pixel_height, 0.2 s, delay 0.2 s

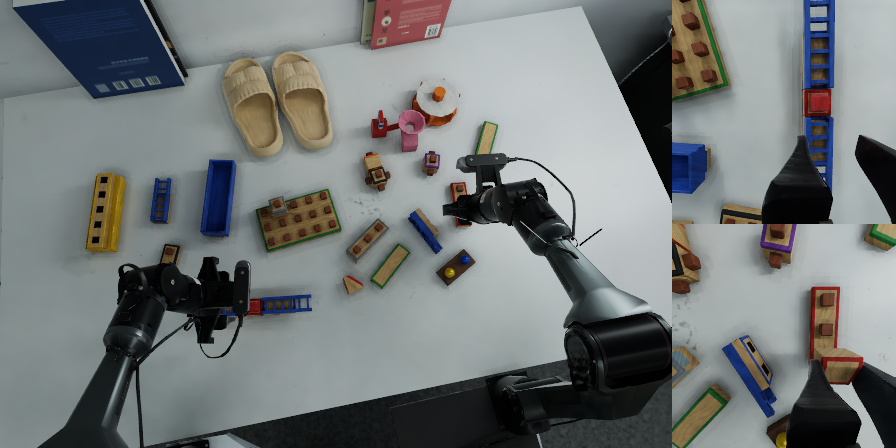R 268 862 292, -1 97 24, 100 0 6, 31. L -190 846 106, 26 96 1, 1 1 -100, 47. Camera 930, 0 96 29, 100 0 0

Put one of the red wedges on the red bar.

R470213057501500500487 L229304084500500500501
